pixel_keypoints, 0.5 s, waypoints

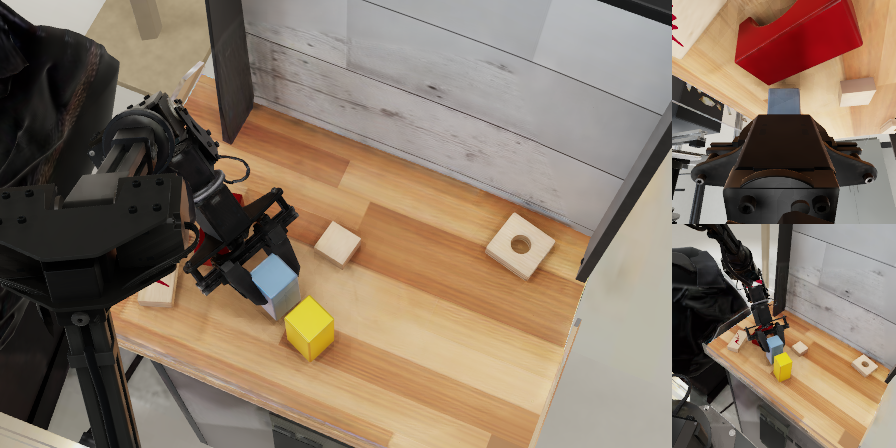R -55 43 907, 50 74 45, 73 -64 25, 29. Camera 908, 0 -37 -93

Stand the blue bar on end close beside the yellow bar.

R353422514425601515443578508
